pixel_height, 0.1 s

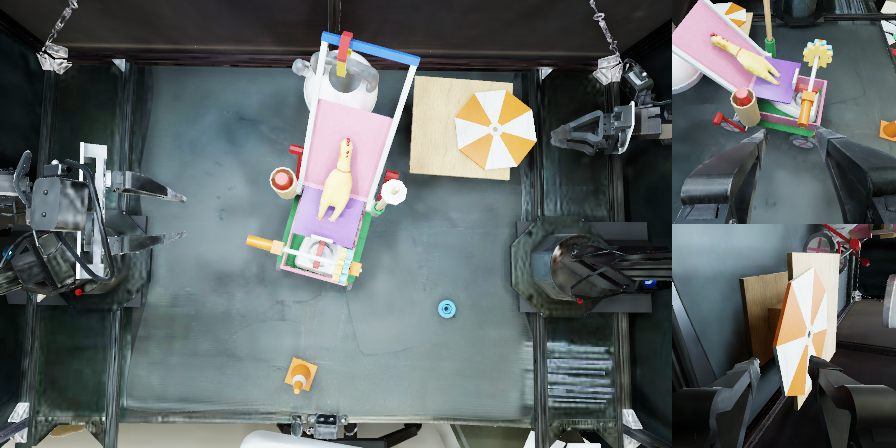R 422 736 223, -88 47 8, -47 -88 9, 35. L -195 521 52, 87 50 0, 0 0 -100, 36. Camera 855, 2 100 8, 100 -2 0

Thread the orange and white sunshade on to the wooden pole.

R553132106504497517499 L176217333500500500501
